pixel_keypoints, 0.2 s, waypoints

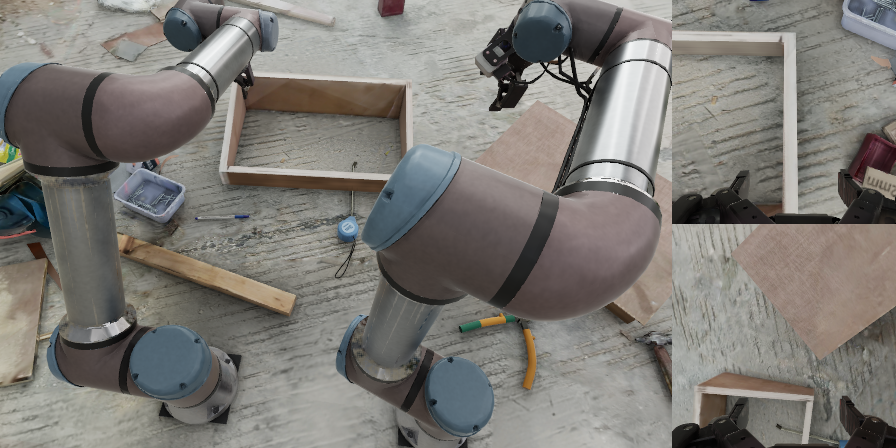R 322 -277 869, -11 35 93, 6 93 -35, 87. L -292 -347 1120, -3 55 83, -100 -5 0, 87. Camera 920, 3 -53 -85

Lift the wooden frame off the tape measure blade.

R650240605615277585641327592 L384251500374308500413311500
